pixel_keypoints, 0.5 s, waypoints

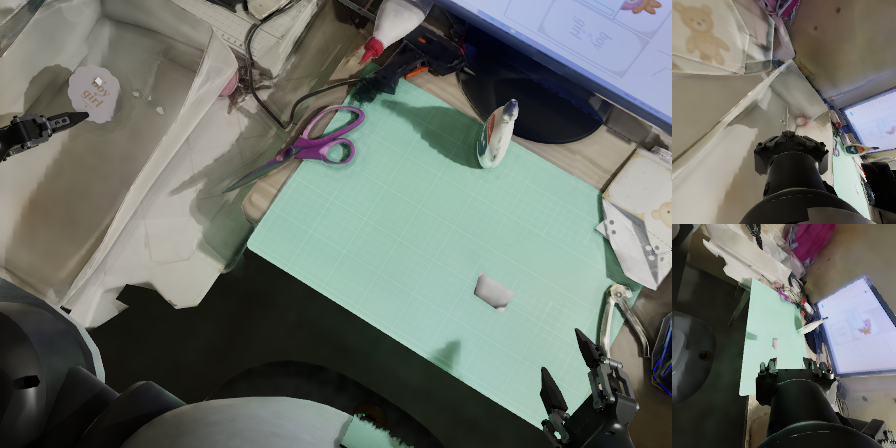R 244 141 881, -10 -57 82, 46 -76 -47, 59. L -335 -143 1074, 65 -37 67, 68 -13 -73, 1. Camera 1016, 0 -25 -97

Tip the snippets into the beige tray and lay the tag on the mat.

R765825500702733501748655499 L171352474252330497244336491
